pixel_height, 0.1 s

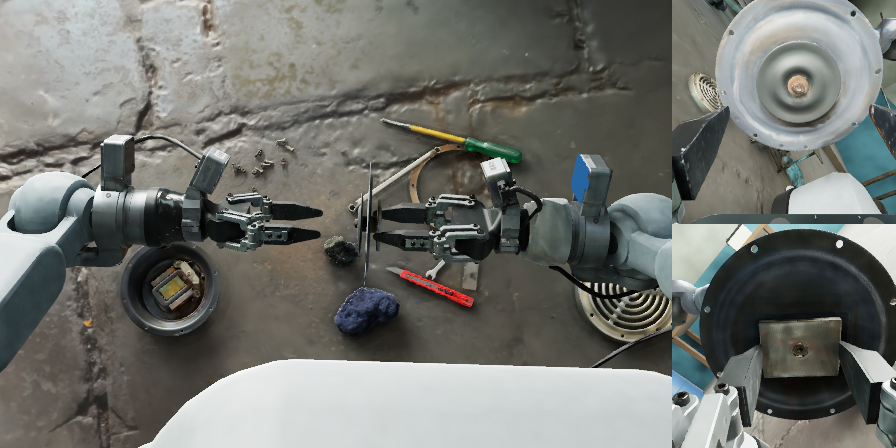R 53 916 221, -100 0 4, 3 71 70, 49. L -21 918 224, 100 0 -4, -2 -87 -49, 87. Camera 1192, 0 97 24, 100 0 0

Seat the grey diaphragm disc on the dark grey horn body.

R383225276500500500456 L332223278500501497500
